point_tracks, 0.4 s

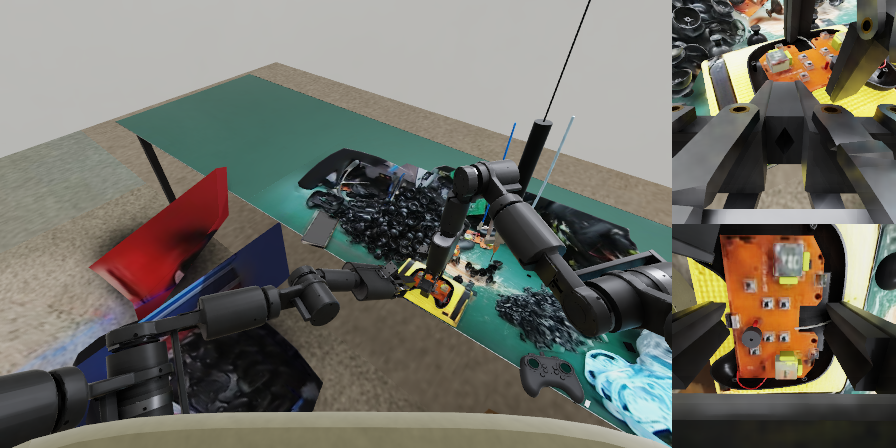R 253 158 845, 3 71 71, 62 -57 55, 63. L 188 152 837, 74 13 66, 46 62 -64, 0. Base. Camera 723, 0 -71 -70
0: (441.1, 255.0, 0.760)
1: (424.4, 294.8, 0.823)
2: (438.6, 273.8, 0.868)
10: (377.8, 281.4, 0.758)
11: (410.1, 284.8, 0.830)
12: (405.5, 279.2, 0.843)
base: (0.000, 0.000, 0.000)

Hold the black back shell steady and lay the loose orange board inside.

0: (441.5, 251.6, 0.749)
1: (424.6, 292.3, 0.811)
2: (438.9, 271.0, 0.857)
10: (377.7, 281.3, 0.758)
11: (410.1, 284.7, 0.830)
12: (405.5, 279.1, 0.843)
